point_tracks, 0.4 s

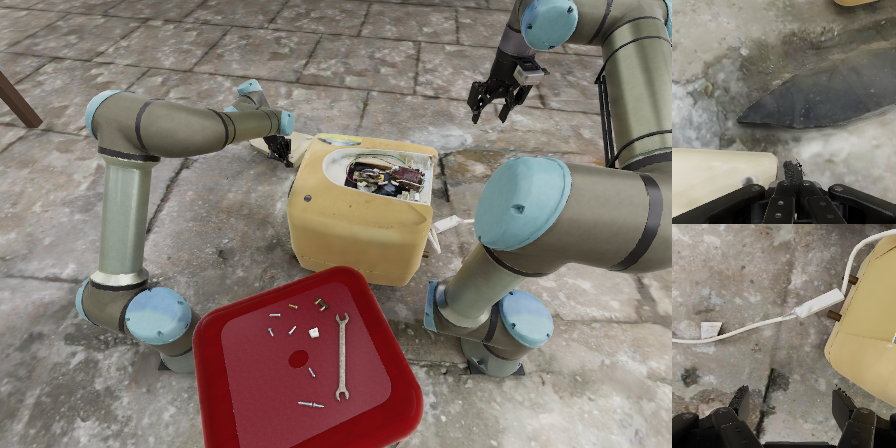R 390 -269 823, 0 62 79, -99 12 -9, 70. L -190 -233 1259, 33 71 62, -49 69 -53, 0. Camera 888, -1 -61 -79
0: (507.7, 72.5, 0.729)
1: (504.8, 117.2, 0.828)
2: (471.5, 120.5, 0.819)
10: (273.8, 137.7, 1.185)
11: (286.0, 166.1, 1.254)
12: (289.0, 163.1, 1.265)

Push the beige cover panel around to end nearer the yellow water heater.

0: (507.6, 72.5, 0.729)
1: (504.7, 117.2, 0.828)
2: (471.4, 120.5, 0.819)
10: (278.7, 135.9, 1.194)
11: (291.4, 163.7, 1.265)
12: (293.9, 160.6, 1.276)
